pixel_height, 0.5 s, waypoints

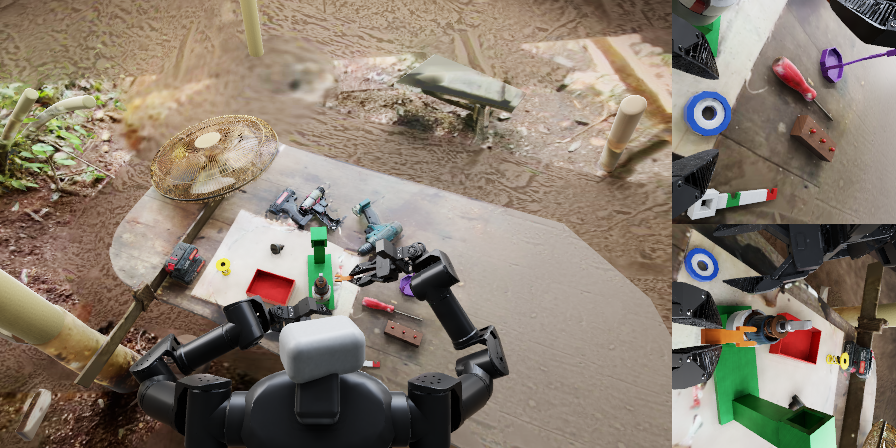R 77 1207 584, -77 64 3, 4 -1 100, 16. L 15 1308 458, 76 64 14, 17 1 -98, 70. Camera 1357, 2 83 55, 100 -2 0

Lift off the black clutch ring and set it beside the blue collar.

R357291081499527499484 L333325049500500500501
